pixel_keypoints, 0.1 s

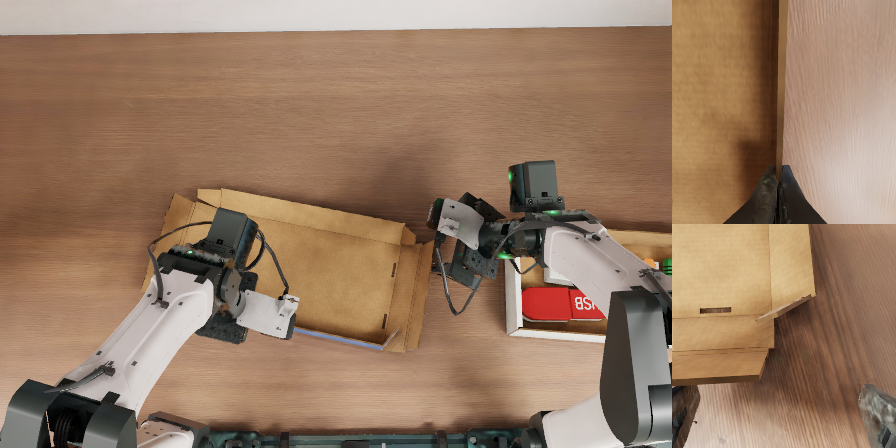R 174 33 888, -58 10 81, 29 -91 31, 90. L -152 143 856, 2 35 94, -21 92 -34, 3. Camera 886, -1 -35 -94

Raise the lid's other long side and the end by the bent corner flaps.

R663528520595582514609495517 L387615508400650507404633505
